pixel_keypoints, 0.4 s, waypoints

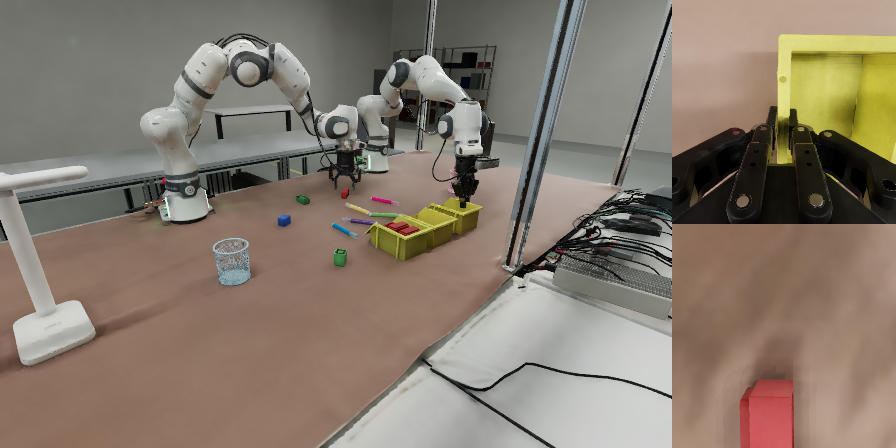R 39 -155 1538, -2 92 40, 98 10 -17, 72. L 464 -72 1261, 4 97 25, -79 18 -59, 10. Camera 505, 0 -92 -40

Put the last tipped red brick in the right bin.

R510411504501450504518451503 L629421500626471503628469498
